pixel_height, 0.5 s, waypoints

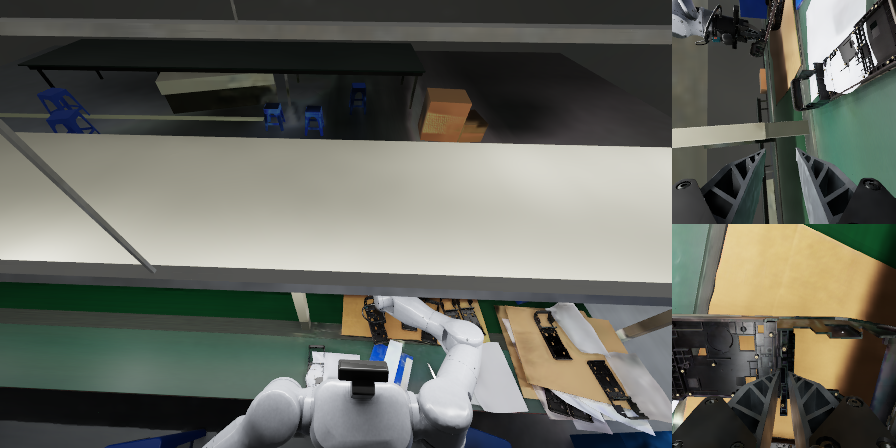R 198 1229 491, -5 99 16, -20 -17 96, 5. L -214 1203 165, 43 21 88, -10 98 -18, 24. Camera 1340, 0 76 65, 100 0 0

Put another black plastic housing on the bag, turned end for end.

R372337121484400535495 L282389137500500500501
